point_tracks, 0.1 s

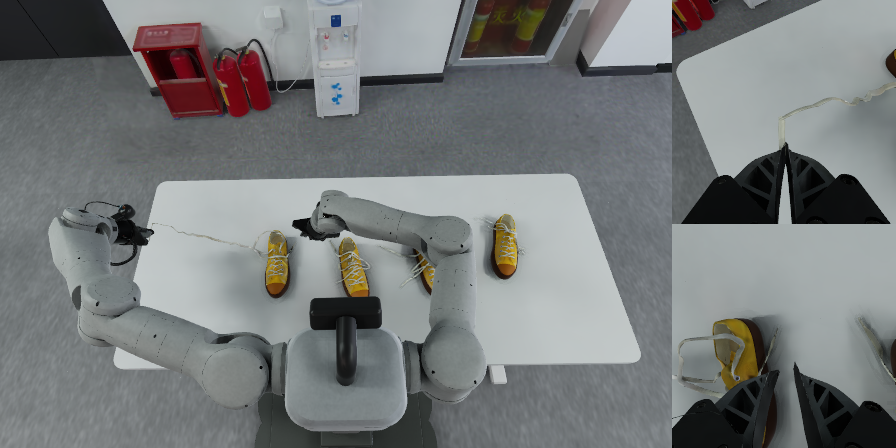R -91 41 1296, -33 29 90, 93 24 26, 19. L -571 25 1224, 26 4 96, 87 42 -26, 3. Camera 1268, -2 -49 -87
0: (318.8, 225.9, 1.188)
1: (302.4, 235.1, 1.291)
2: (313.8, 237.9, 1.301)
10: (119.8, 231.2, 1.108)
11: (153.3, 233.7, 1.221)
12: (147.8, 230.6, 1.227)

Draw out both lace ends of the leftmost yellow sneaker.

0: (309.7, 231.8, 1.217)
1: (294.3, 239.8, 1.320)
2: (305.5, 243.5, 1.329)
10: (119.8, 231.3, 1.108)
11: (153.0, 233.6, 1.221)
12: (148.1, 230.8, 1.226)
